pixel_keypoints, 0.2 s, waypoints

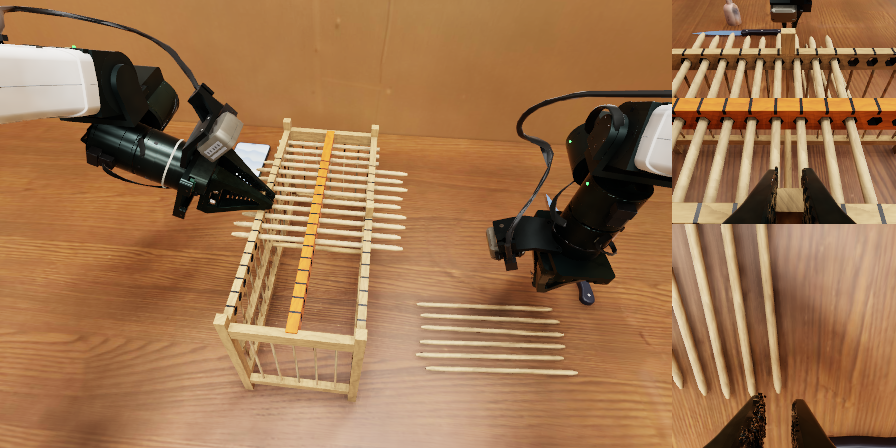R 291 78 532, 0 64 77, 8 -76 64, 14. L -92 -33 472, 90 36 26, -11 75 -65, 12. Camera 523, 2 -66 -75

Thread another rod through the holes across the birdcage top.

R756520522716610522710583516 L333407513425474520429457503
